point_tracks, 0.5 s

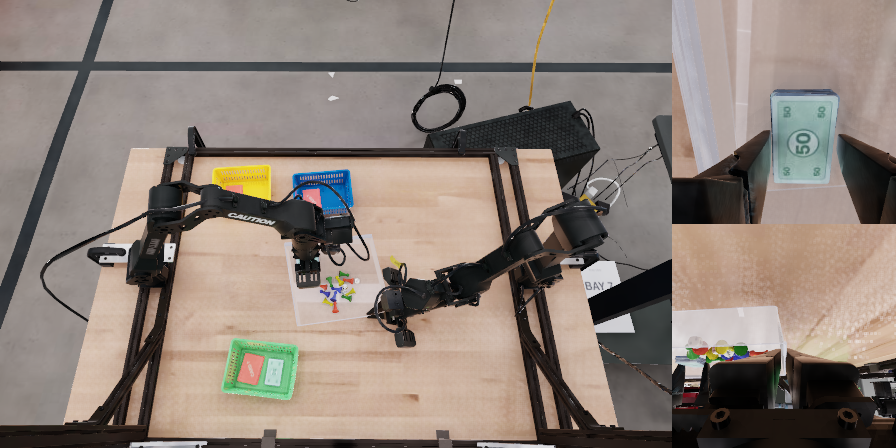R 85 214 1004, -76 37 53, 13 89 -43, 2. L -71 92 1072, 0 42 91, 10 91 -41, 33. Camera 1036, -1 -41 -91
0: (416.2, 301.2, 0.940)
1: (371.3, 310.4, 1.009)
2: (372.9, 319.8, 0.999)
10: (304.4, 242.9, 0.962)
11: (308.4, 270.9, 1.061)
12: (306.8, 251.0, 1.082)

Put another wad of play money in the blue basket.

0: (416.1, 301.1, 0.940)
1: (371.4, 310.8, 1.008)
2: (372.8, 319.2, 1.000)
10: (303.6, 240.2, 0.947)
11: (308.1, 267.5, 1.047)
12: (305.7, 249.9, 1.066)
